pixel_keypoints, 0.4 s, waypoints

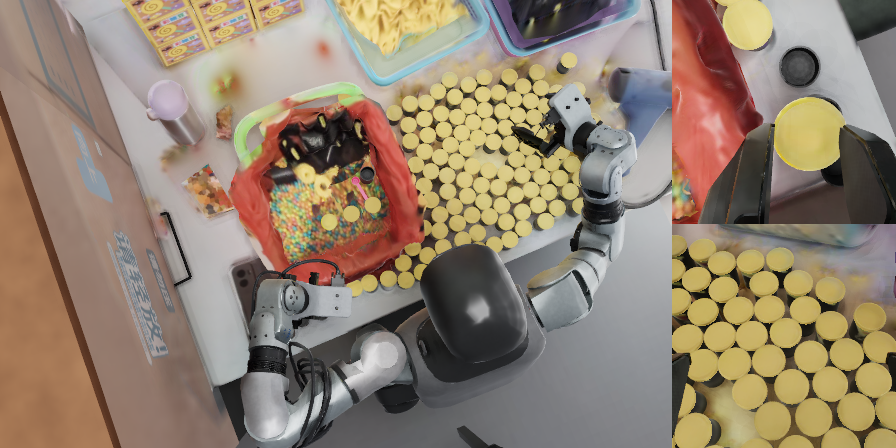R 348 -194 1193, -56 -45 69, 74 -65 17, 82. L -25 141 1205, 39 17 91, -7 99 -16, 26. Camera 1325, 0 -14 -99

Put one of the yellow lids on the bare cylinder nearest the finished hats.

R752373500 L471615533499632532496599531
